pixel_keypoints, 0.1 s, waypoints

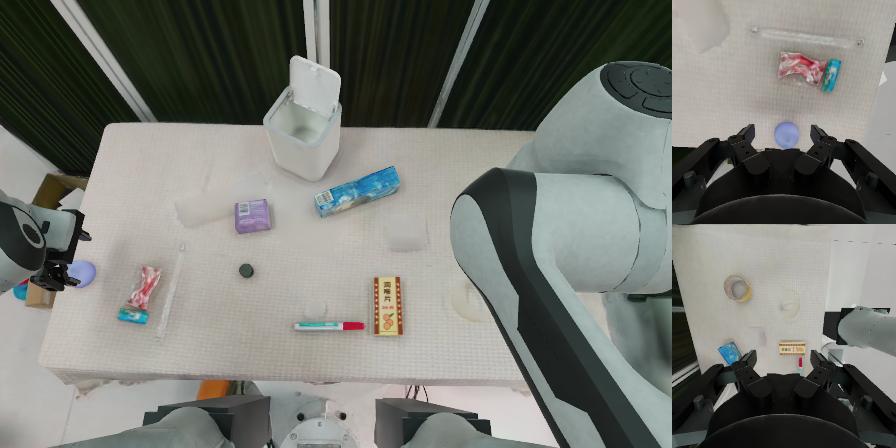R 224 27 585, -2 39 92, -2 92 -39, 85. L -523 73 787, -1 37 93, -1 93 -37, 85. Camera 853, 2 -38 -93

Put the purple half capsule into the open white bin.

L196534521231598518243526518
